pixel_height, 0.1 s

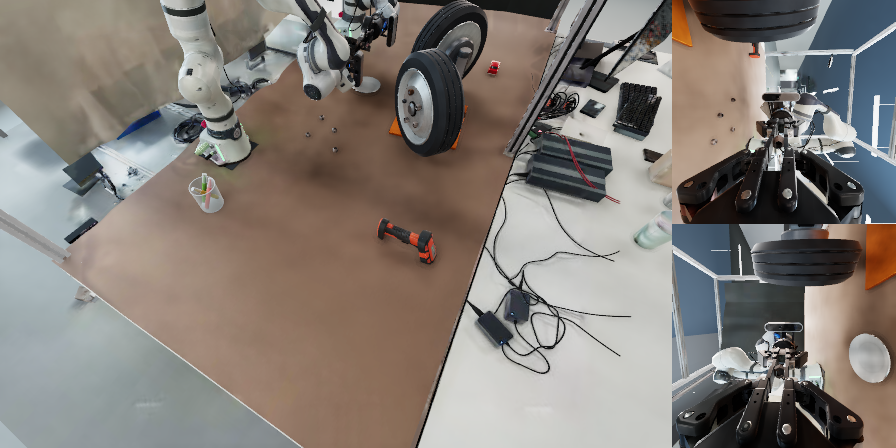R 73 601 1259, 48 0 88, 0 100 0, 20. L 83 601 1282, -47 0 -88, 0 -100 0, 21. Camera 863, -2 83 56, 100 2 0

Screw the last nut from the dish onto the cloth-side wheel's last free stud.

R358046262500500500480 L360043262500500500483
